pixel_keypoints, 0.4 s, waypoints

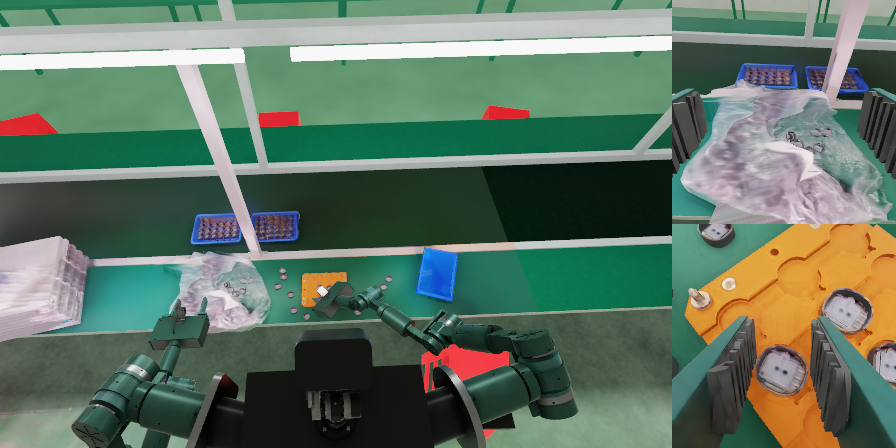R -70 296 1499, -50 9 86, 64 -64 43, 28. L -477 261 1226, -3 -57 82, 100 -7 -1, 80. Camera 1440, -1 -57 -82

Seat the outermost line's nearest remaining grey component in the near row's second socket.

R497613500478616498488600501 L346661500371616500343619500
